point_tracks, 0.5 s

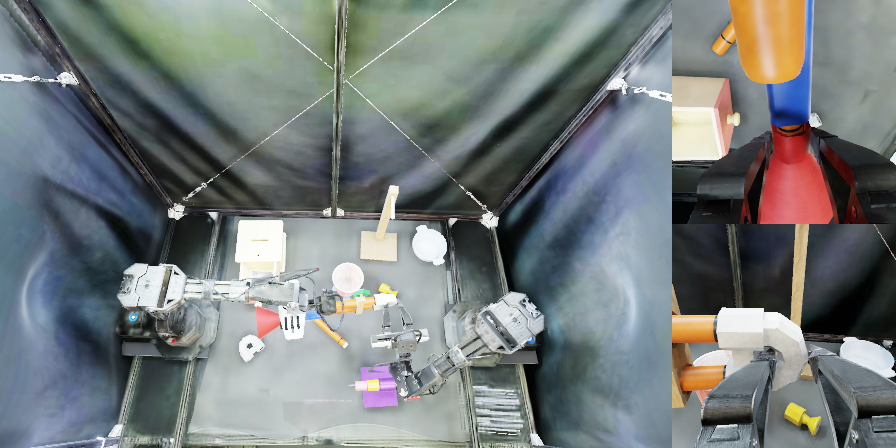R 158 223 1009, -11 -89 44, 99 -11 1, 21. L -137 262 1008, -15 47 87, 13 88 -46, 29. Camera 1225, 3 -45 -89
0: (400.6, 349.2, 0.955)
1: (385.3, 305.0, 1.008)
2: (400.0, 303.3, 1.009)
10: (288.2, 306.5, 0.903)
11: (287.3, 327.4, 0.996)
12: (286.1, 309.7, 1.019)

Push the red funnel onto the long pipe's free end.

0: (399.9, 349.2, 0.955)
1: (387.6, 304.7, 1.007)
2: (394.7, 303.8, 1.008)
10: (287.1, 305.5, 0.902)
11: (287.8, 329.7, 0.991)
12: (286.1, 305.9, 1.022)
